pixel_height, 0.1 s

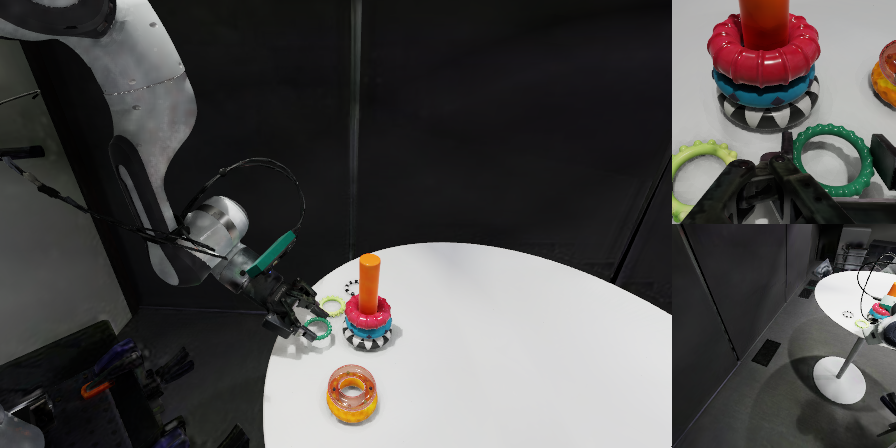R -43 503 495, 80 52 -30, -34 -1 -94, 59. Camera 542, -1 47 88, 100 1 0

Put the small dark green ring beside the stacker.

R318328028500502498490
